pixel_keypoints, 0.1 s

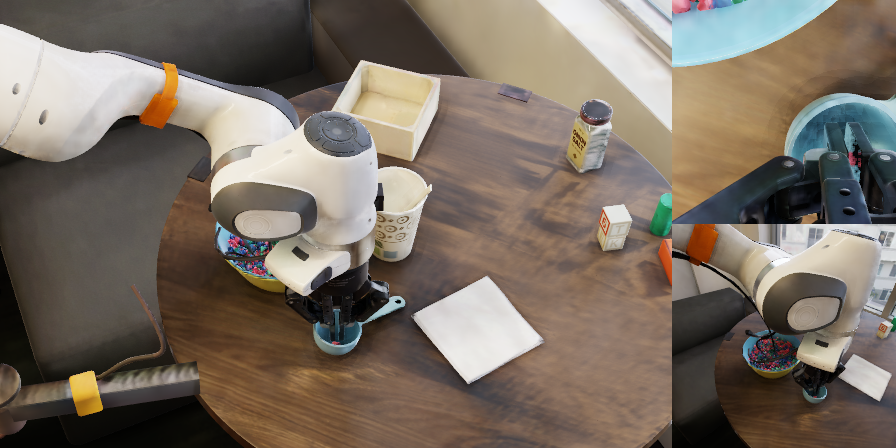R 1 135 1271, 0 67 75, 100 -1 1, 8. Camera 1066, 0 -67 -75

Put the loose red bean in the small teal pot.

R500565502483654502517653502
